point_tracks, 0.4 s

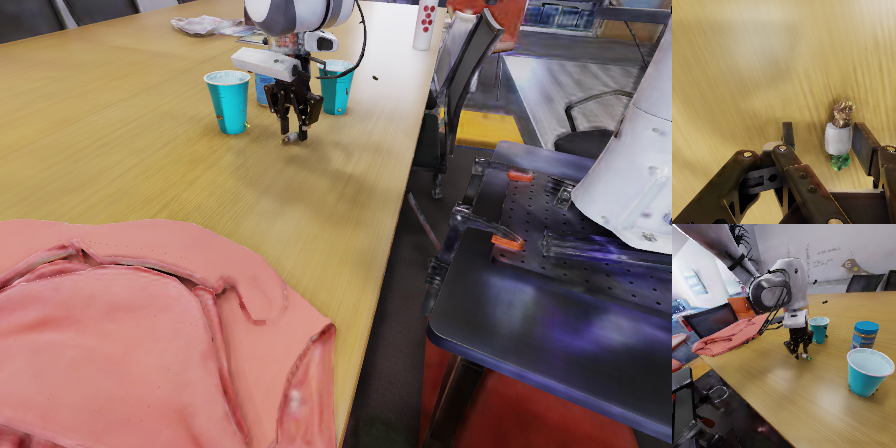R -91 -198 841, -3 80 60, -82 -37 44, 47. Camera 378, 5 -80 -60
0: (292.1, 75.8, 0.768)
1: (306.2, 136.8, 0.826)
2: (282.1, 128.6, 0.855)

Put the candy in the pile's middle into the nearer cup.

0: (290.2, 78.1, 0.785)
1: (303.0, 137.9, 0.843)
2: (279.8, 129.3, 0.872)
